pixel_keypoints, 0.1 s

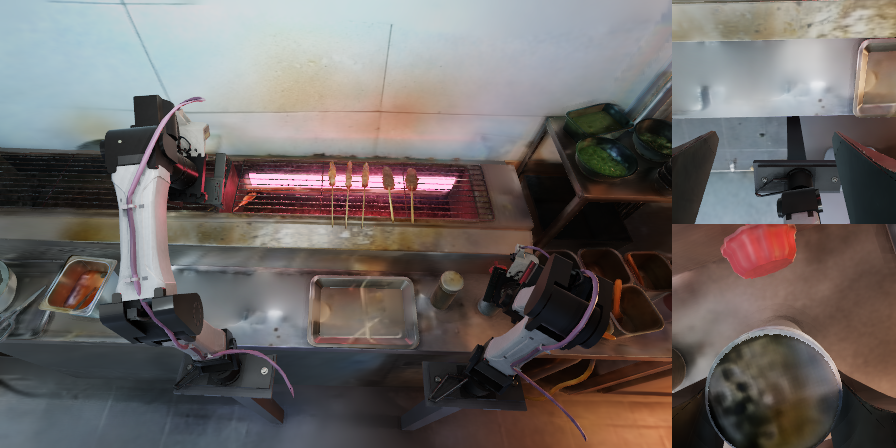R 465 201 1020, 22 -10 97, 94 28 -19, 60. L -284 -48 754, 3 10 99, 100 4 -3, 87. Camera 1063, 0 -56 -83

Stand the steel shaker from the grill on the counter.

R672631498653606495668612503 L339449500391468500341464500
